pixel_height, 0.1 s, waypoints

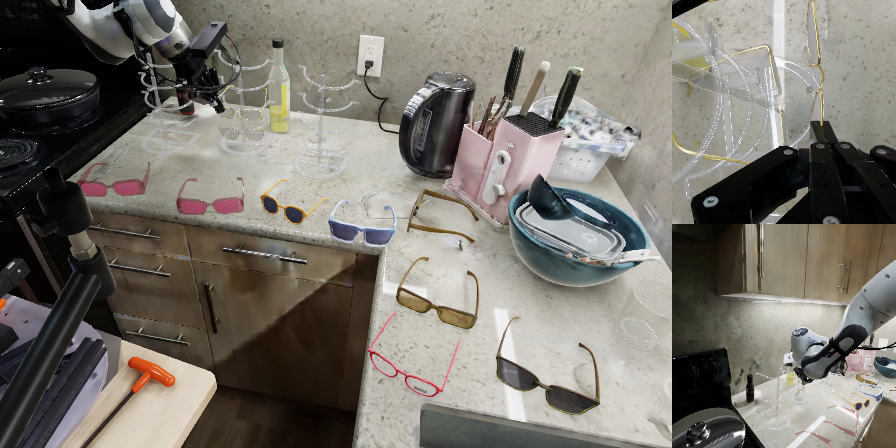R -276 477 1055, 43 89 12, -17 21 -96, 2. Camera 613, 3 63 78, 100 -5 0

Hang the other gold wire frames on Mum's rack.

R221105135501489504499
